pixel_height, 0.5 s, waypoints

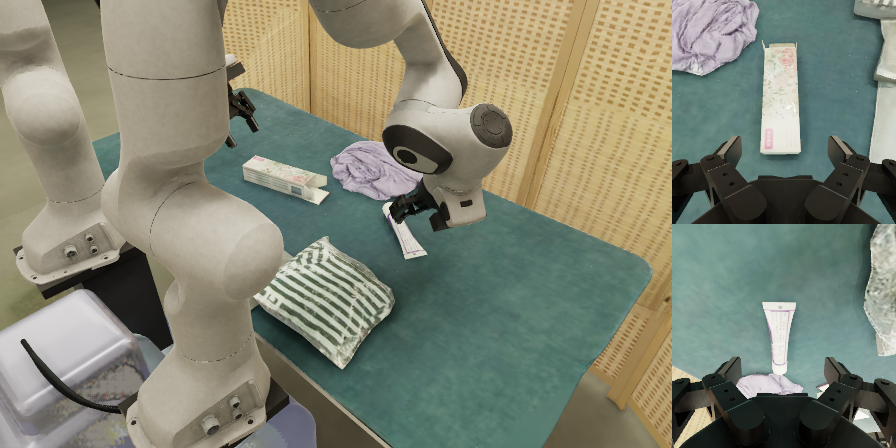R 168 602 790, -15 85 50, -95 2 -31, 85. L -227 605 1110, 48 84 -26, -48 1 -88, 85. Camera 721, 0 62 78, 100 0 0

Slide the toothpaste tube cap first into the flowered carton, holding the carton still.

R422219103503501503500 L247142099498499497500
